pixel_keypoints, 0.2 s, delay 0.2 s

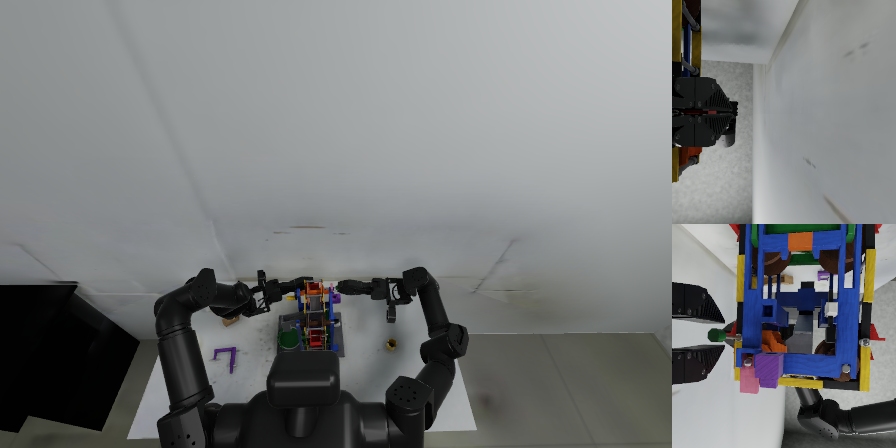R 18 247 1122, -100 -5 2, 2 -65 -76, 25. L -101 228 1135, 95 -21 23, 3 -67 -74, 4. Camera 1232, 2 -67 -74

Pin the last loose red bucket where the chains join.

R535594500504597503505587495 L445597500475584504475587496
